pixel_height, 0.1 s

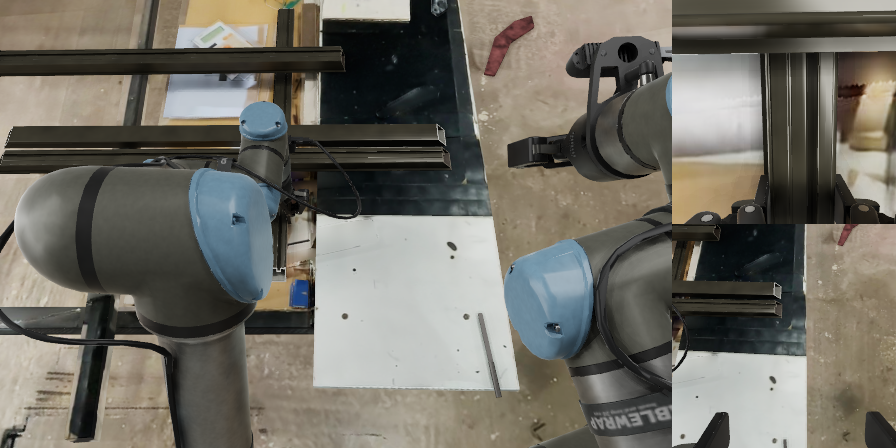R 269 574 403, -2 88 48, 100 0 4, 88. L -120 1036 579, 0 100 0, 100 0 1, 41. Camera 1052, 0 88 48, 100 0 0

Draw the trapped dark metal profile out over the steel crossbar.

L278217022499500500460
